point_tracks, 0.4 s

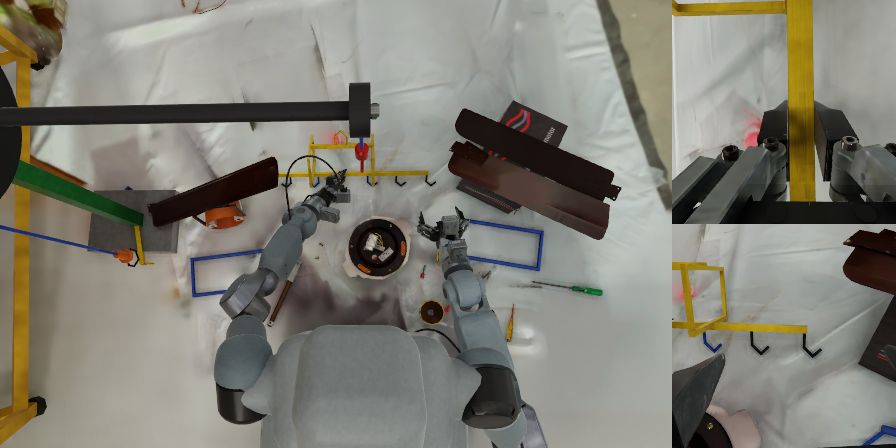R 302 -44 1357, -6 -70 71, 99 -12 -4, 101. L 32 -181 1614, 47 -61 64, 5 74 67, 14. Camera 1591, -6 -19 -98
0: (447.2, 238.5, 1.272)
1: (417.5, 211.6, 1.360)
2: (458.6, 206.6, 1.355)
10: (328.8, 191.7, 1.536)
11: (345.3, 176.5, 1.625)
12: (345.0, 168.6, 1.602)

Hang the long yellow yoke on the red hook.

10: (327.8, 191.6, 1.499)
11: (343.6, 173.0, 1.581)
12: (343.1, 168.3, 1.568)
